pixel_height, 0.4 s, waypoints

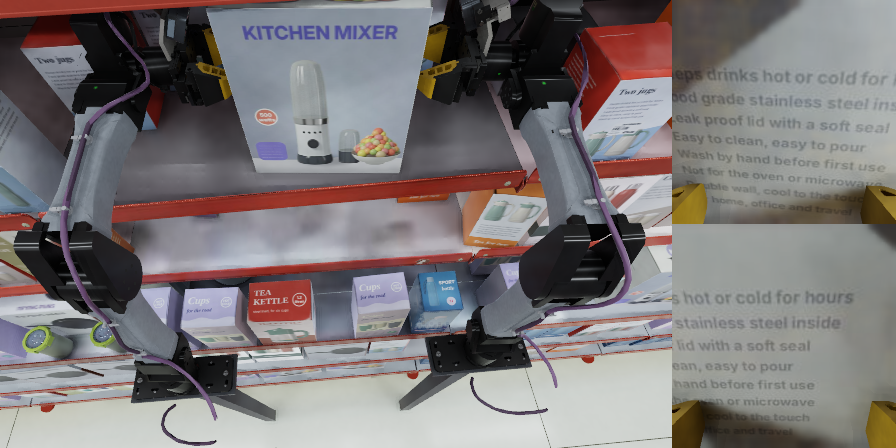R 119 373 509, -100 0 1, 1 1 100, 68. L -161 376 515, 100 0 6, 6 -1 -100, 66. Camera 840, -1 86 51, 100 2 0

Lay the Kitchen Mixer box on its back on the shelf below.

R391067457493490499499 L245071472498507500501
